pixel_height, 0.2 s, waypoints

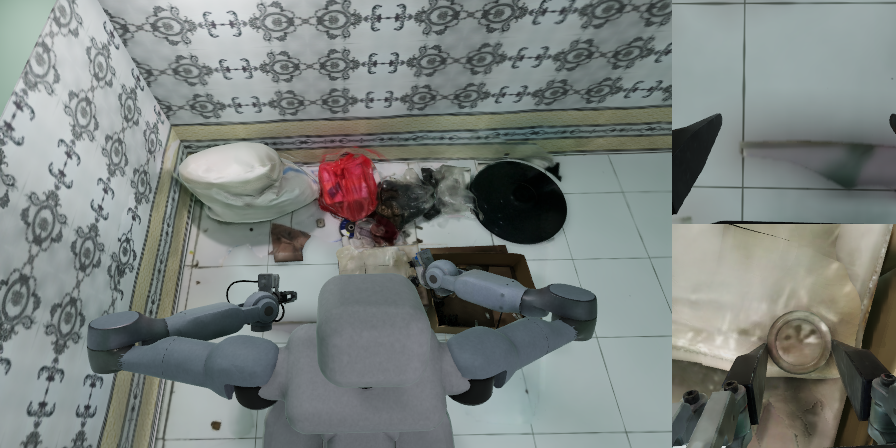R 272 1421 482, -10 96 27, 93 0 36, 43. L -225 1326 405, -1 91 42, 100 0 2, 101. Camera 1557, -1 89 45, 100 2 0

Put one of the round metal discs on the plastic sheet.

R415280137501500500515 L278294231500500500499
